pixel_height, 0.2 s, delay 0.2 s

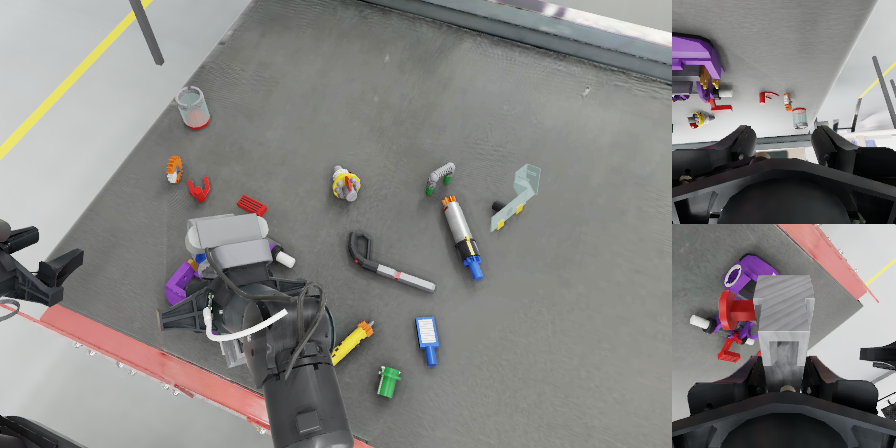R -141 550 217, -46 76 46, -88 -33 -35, 26. L -392 588 296, 30 61 74, -90 -7 42, 53. Camera 760, 0 87 49, 100 0 0

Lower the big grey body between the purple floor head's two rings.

R224270219518492484474 L054240177501495490501
